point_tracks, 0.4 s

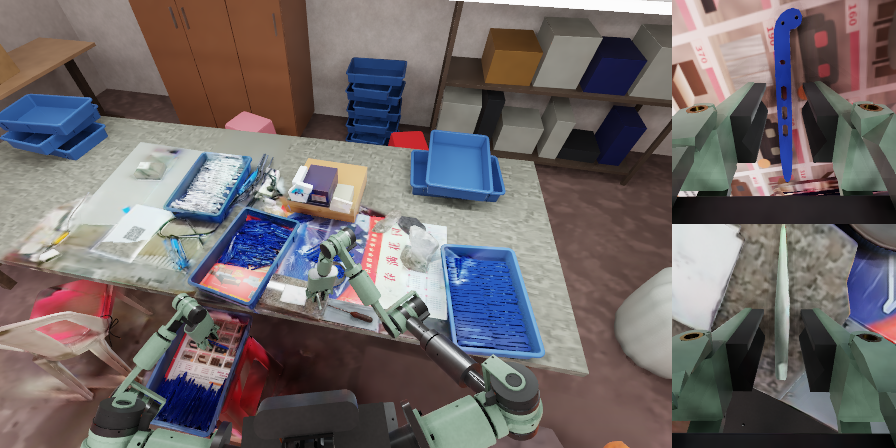R -66 276 1269, -13 60 79, 96 -13 25, 23. L -498 472 1355, 3 66 75, 39 -70 60, 23. Camera 1181, -3 -65 -76
0: (321.3, 282.6, 1.174)
1: (312.8, 298.4, 1.264)
2: (324.0, 296.2, 1.274)
10: (202.4, 328.8, 1.265)
11: (215.5, 336.5, 1.368)
12: (209.0, 346.3, 1.342)

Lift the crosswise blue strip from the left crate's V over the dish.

0: (321.9, 281.9, 1.169)
1: (312.7, 297.4, 1.259)
2: (324.0, 295.4, 1.270)
10: (201.6, 327.3, 1.255)
11: (214.9, 335.1, 1.359)
12: (208.2, 345.1, 1.333)
